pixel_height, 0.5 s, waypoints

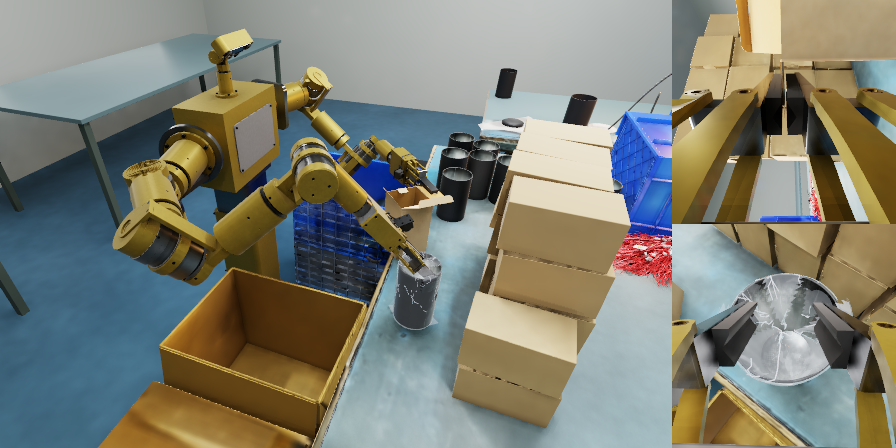R 189 573 675, 62 77 16, 25 0 -97, 48. L 267 566 985, 33 -1 -94, 1 100 0, 3. Camera 736, 0 56 83, 100 0 0

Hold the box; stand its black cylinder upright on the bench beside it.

R423269158500500500541 L431194164501500500499
